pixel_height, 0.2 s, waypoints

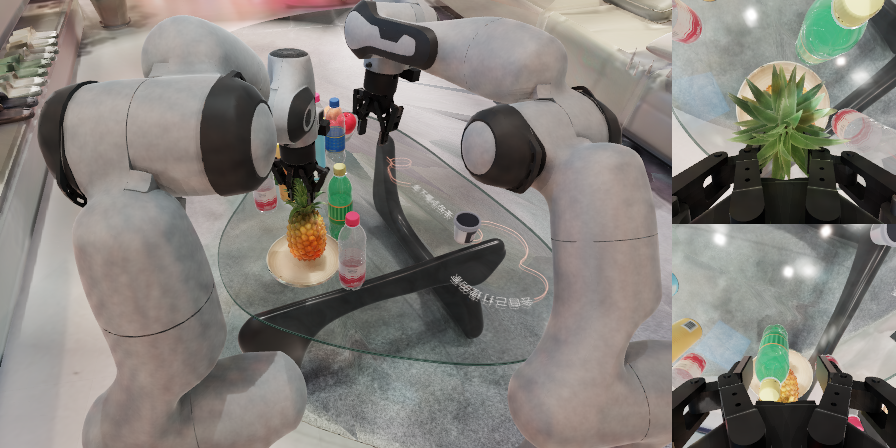R 75 586 953, -13 98 -12, 67 -1 -74, 58. L -90 658 819, 0 100 2, 95 1 -32, 33. Camera 879, -1 68 74, 100 2 0

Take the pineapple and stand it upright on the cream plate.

R372134293500500500501 L300200208497498500467
